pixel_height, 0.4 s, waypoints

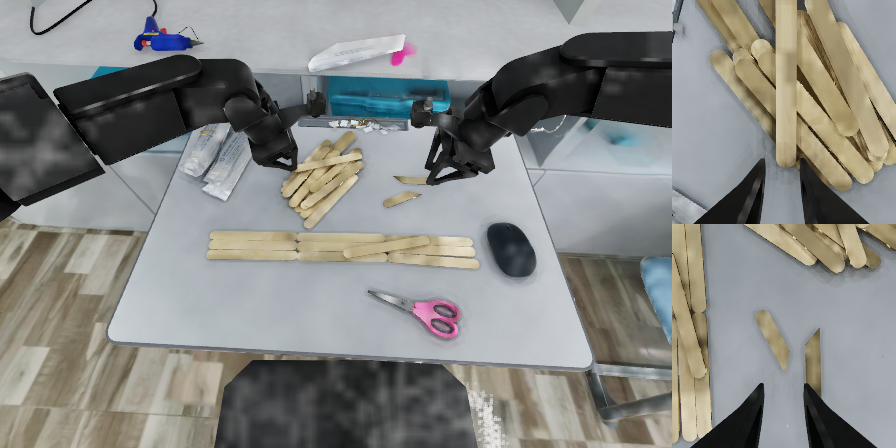R 166 395 333, -39 92 2, 9 2 100, 31. L -85 421 383, 30 95 13, 31 4 -95, 26. Base. Camera 461, 0 86 50, 100 0 0

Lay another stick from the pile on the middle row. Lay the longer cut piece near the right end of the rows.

R430157065504498504499 L290160040500500500501 B500500500
